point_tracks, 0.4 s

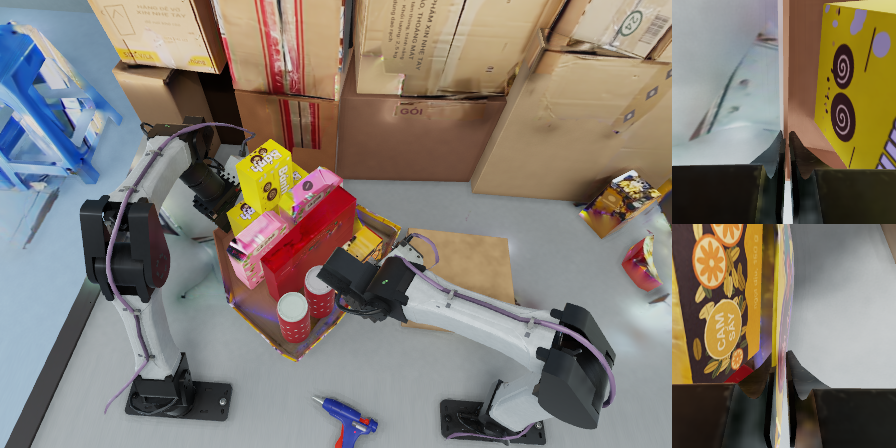R 46 147 833, 4 1 100, 74 67 -4, 6. L -245 4 924, 37 51 78, 70 40 -59, 3. Camera 901, 3 -51 -86
0: (360.4, 308.2, 0.713)
1: (354.2, 292.6, 0.834)
2: (363.8, 301.3, 0.833)
10: (192.4, 195.3, 0.831)
11: (229.3, 227.7, 0.917)
12: (223.8, 223.5, 0.931)

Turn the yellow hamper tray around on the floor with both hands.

0: (360.6, 308.2, 0.713)
1: (355.6, 293.5, 0.834)
2: (363.0, 300.1, 0.833)
10: (192.0, 196.1, 0.830)
11: (228.1, 228.8, 0.917)
12: (223.2, 225.1, 0.929)
